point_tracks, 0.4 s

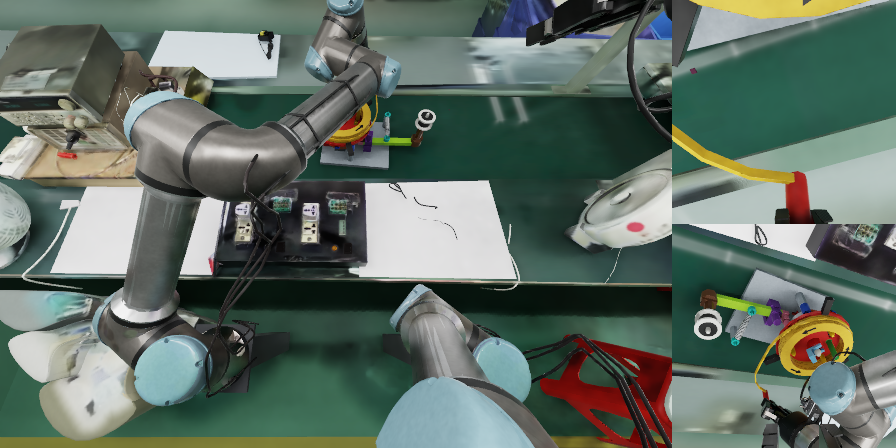R 285 -261 345, -40 -21 89, -90 29 -33, 26. L 75 -525 832, 18 -13 97, -94 -32 13, 15. Camera 753, 0 -38 -93
0: (688.7, -26.1, 0.238)
1: (554.4, 32.5, 0.353)
2: (533.5, 33.8, 0.337)
10: (354.6, 44.8, 0.715)
11: (353.6, 63.8, 0.834)
12: (363.7, 66.3, 0.830)

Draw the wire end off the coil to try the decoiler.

0: (688.3, -25.7, 0.238)
1: (554.2, 32.7, 0.353)
2: (533.4, 34.0, 0.338)
10: (367.1, 44.7, 0.713)
11: (366.6, 64.3, 0.831)
12: (372.4, 65.7, 0.828)
